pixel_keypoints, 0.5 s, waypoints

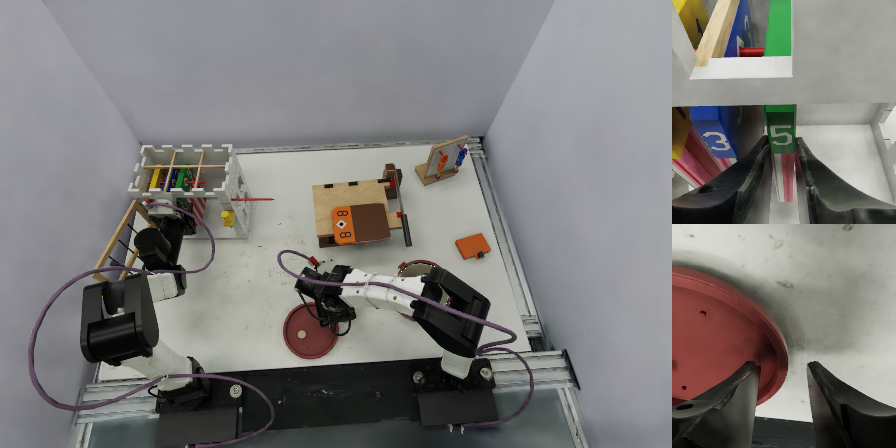R 0 251 968, -4 34 94, 97 -22 12, 34. L -405 -49 991, 0 -86 51, 100 0 0, 14. Camera 995, -1 -49 -87

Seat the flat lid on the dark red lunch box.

R504635495500645498508642493 L341532500354473500348473500
